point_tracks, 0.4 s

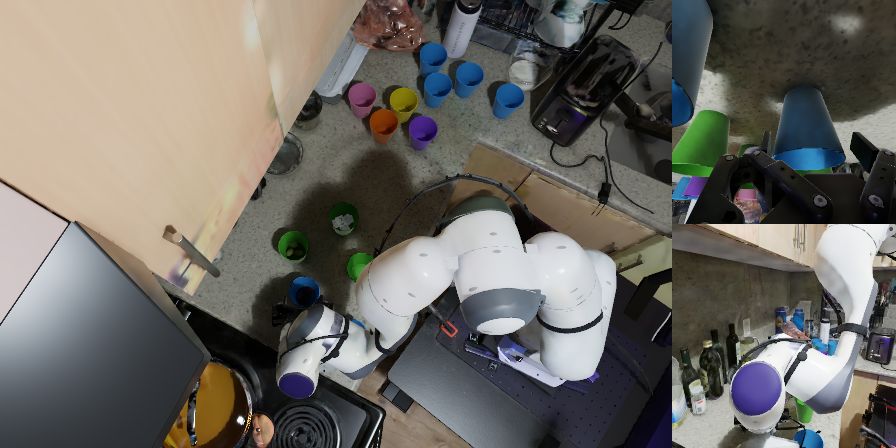R -81 188 1359, -1 -35 94, -100 4 0, 87. Camera 1424, 0 -28 -96
0: (301.5, 324.2, 1.246)
1: (325.1, 298.4, 1.359)
2: (282.3, 299.9, 1.359)

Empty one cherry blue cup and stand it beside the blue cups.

0: (300.6, 312.9, 1.261)
1: (323.7, 289.5, 1.375)
2: (281.1, 291.2, 1.374)
